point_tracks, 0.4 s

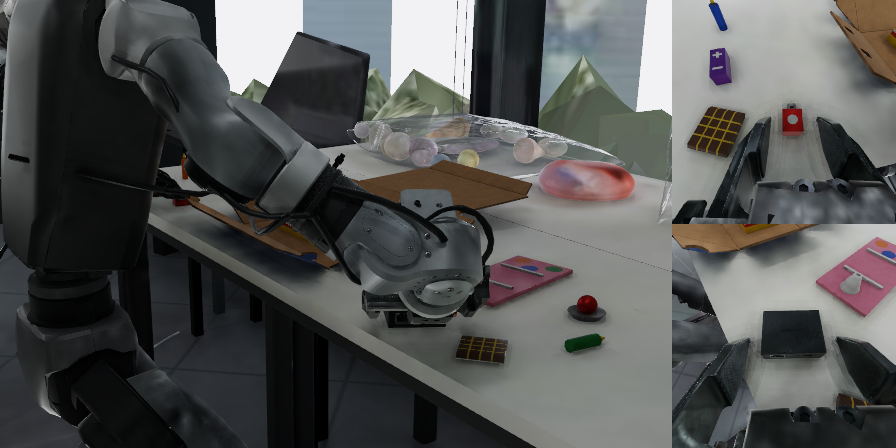R 79 81 845, -4 32 95, 100 -1 5, 80. L -237 -49 1288, 76 45 46, 38 26 -89, 43. Camera 326, 0 -96 -27
0: (436.4, 273.8, 0.731)
1: (366.2, 307.9, 0.842)
2: (468.7, 306.6, 0.847)
10: (103.9, 151.0, 1.233)
11: (180.7, 195.7, 1.260)
12: (171.2, 186.1, 1.316)

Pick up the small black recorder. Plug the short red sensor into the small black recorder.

0: (434.8, 277.6, 0.741)
1: (365.1, 310.3, 0.852)
2: (465.1, 308.9, 0.858)
10: (107.4, 156.0, 1.236)
11: (183.2, 201.4, 1.265)
12: (173.5, 191.8, 1.320)
